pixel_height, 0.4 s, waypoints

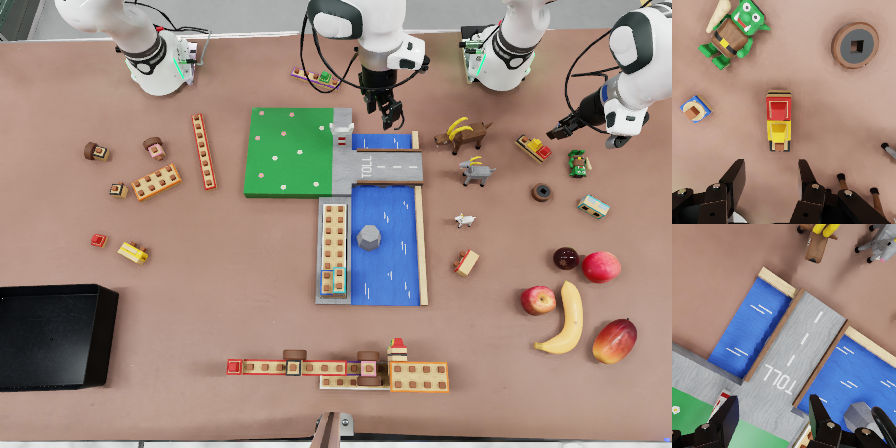R 93 840 570, 8 99 -14, 54 -16 -83, 62. L 565 916 582, -17 96 21, -74 1 -67, 48. Camera 1047, -2 94 33, 100 2 0

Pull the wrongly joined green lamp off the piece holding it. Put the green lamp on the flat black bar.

R358084206487419507500 L558129130500501500499
